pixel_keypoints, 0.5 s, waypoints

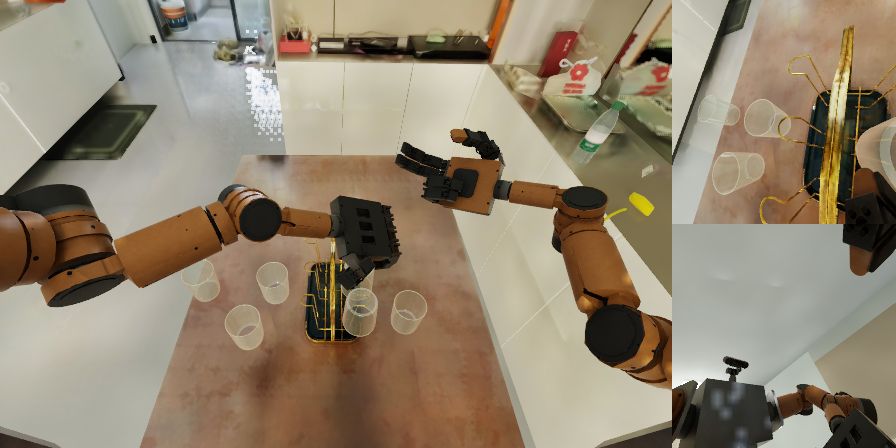R 229 -174 726, -60 -42 -69, 80 -38 -47, 105, tips -93 -59 160, -142 -170 150, -119 -192 146, -37 -90 42, -19 -109 36. L 46 104 764, -40 58 70, 56 -45 70, 45, tips -96 66 156, -121 142 142, -78 142 151, -37 91 42, -19 109 34. Base. Head 0 49. Camera 799, 2 -67 -74

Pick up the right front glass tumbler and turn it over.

R618427500576404498625366502t501501500i500500500r500500500l500500500 L544525501530548519507584481t500500500i491515512m472537501r500500500l500500501 B500500500 E500500
